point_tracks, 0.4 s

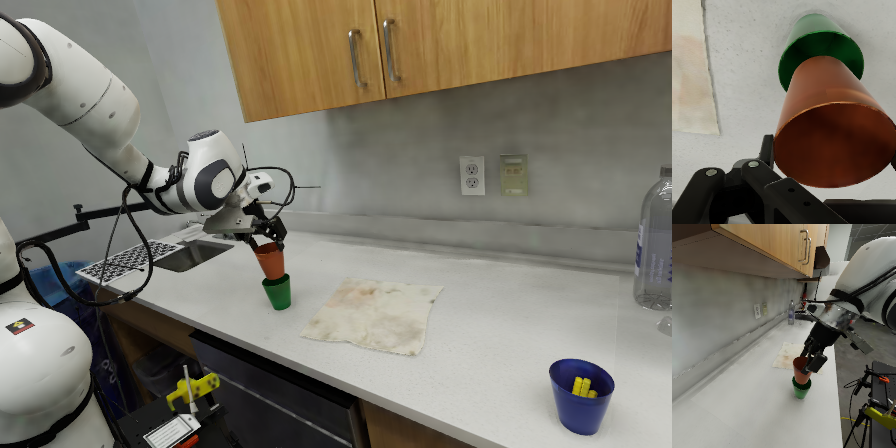R -180 67 976, 29 74 61, -92 4 39, 78. Camera 514, -17 -93 -32
0: (249.7, 215.1, 0.903)
1: (284.9, 248.7, 0.957)
2: (253.7, 249.1, 0.995)

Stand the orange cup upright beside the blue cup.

0: (249.1, 212.8, 0.901)
1: (277.5, 247.4, 0.961)
2: (259.1, 247.6, 0.984)
